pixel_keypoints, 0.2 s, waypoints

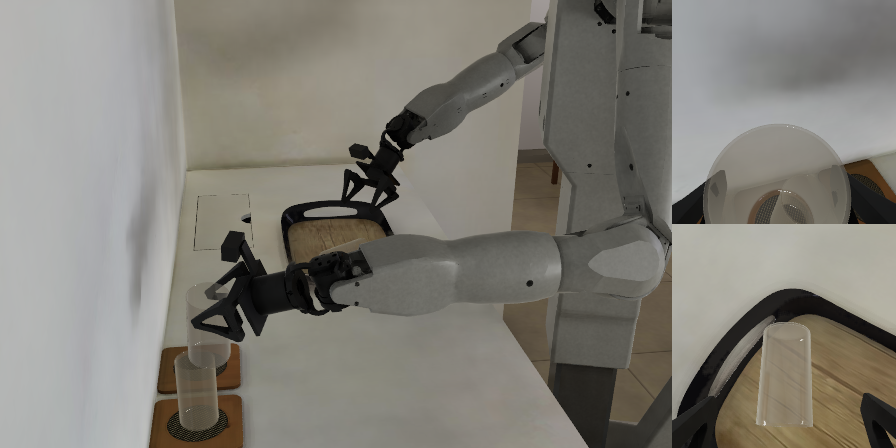R 54 -48 1841, -52 82 -23, -68 -24 70, 89. L -193 125 1169, -92 22 33, 18 -51 84, 65. Base. Camera 813, 0 -93 -38

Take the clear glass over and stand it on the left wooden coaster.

R550413506543483506509469509 L441625491374634483361677492
